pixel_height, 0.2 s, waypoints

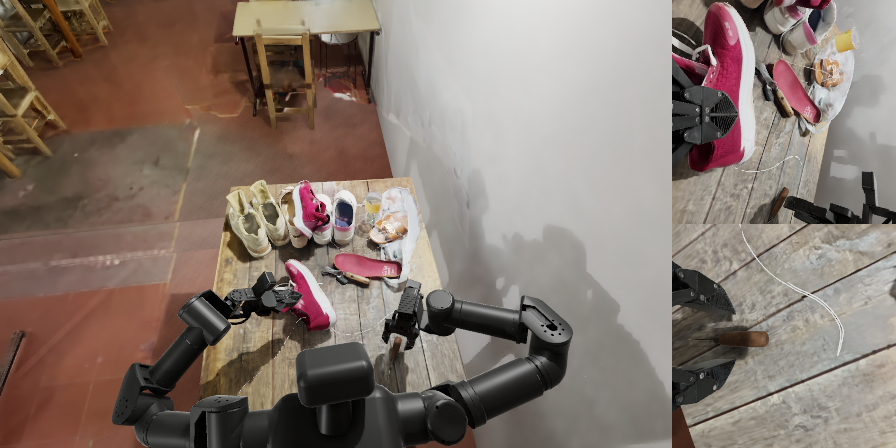R 181 1231 378, -5 99 -13, 94 0 -35, 56. L -147 1138 501, 71 61 35, 45 -1 -89, 0. Camera 1292, -2 82 57, 100 2 0

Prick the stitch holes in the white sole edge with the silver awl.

R398346037501500500499 L298298154
